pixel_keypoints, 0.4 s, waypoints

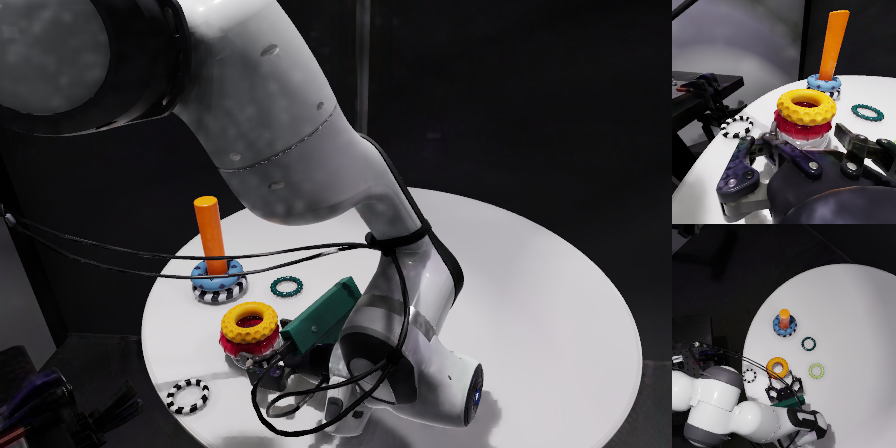R -116 182 709, -79 -2 62, 57 -39 72, 88. Camera 537, -1 -88 -48

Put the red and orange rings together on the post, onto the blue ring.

R479693499395702496446640501
